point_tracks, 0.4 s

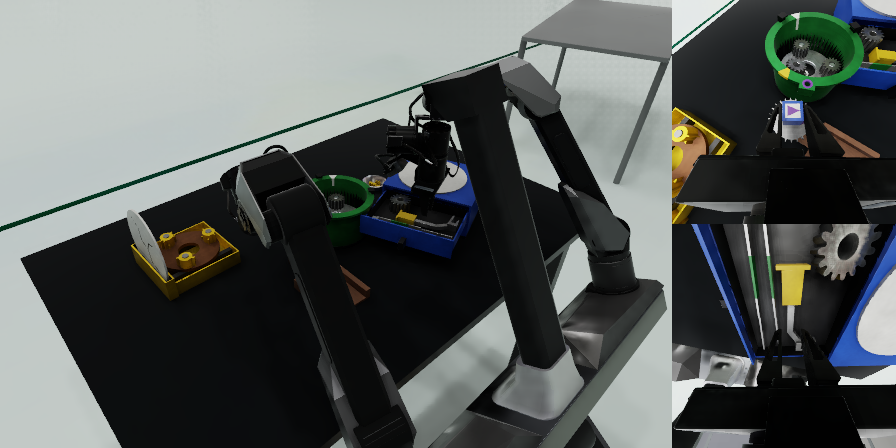R 203 -35 1050, 1 80 60, 45 -54 71, 22. L -91 -15 992, 26 -3 97, 95 19 -25, 24. Camera 694, 0 -81 -59
0: (432.7, 161.3, 0.978)
1: (423.7, 213.4, 1.035)
2: (429.4, 203.8, 1.065)
10: (270.7, 218.3, 0.877)
11: (302.8, 219.0, 0.987)
12: (283.3, 215.1, 0.998)

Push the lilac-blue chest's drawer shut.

0: (427.1, 164.2, 0.936)
1: (414.4, 215.4, 1.001)
2: (418.3, 209.2, 1.020)
10: (270.7, 218.3, 0.877)
11: (297.4, 218.0, 0.990)
12: (288.7, 216.2, 0.995)
